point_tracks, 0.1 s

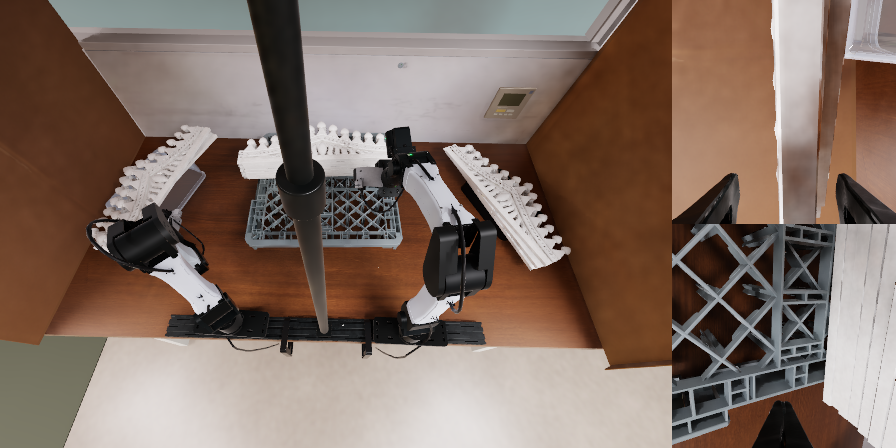R 135 -125 852, -14 1 99, -4 -100 0, 0. L -586 23 825, -92 -29 26, 7 53 85, 47. Camera 863, 0 -50 -86
0: (394.3, 175.5, 0.734)
1: (380.7, 186.0, 0.852)
2: (380.4, 179.4, 0.853)
10: (167.3, 244.3, 0.794)
11: (143.3, 237.3, 0.853)
12: (127.9, 225.9, 0.797)

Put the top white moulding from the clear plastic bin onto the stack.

10: (166.8, 243.6, 0.795)
11: (143.3, 235.3, 0.854)
12: (129.1, 224.4, 0.801)
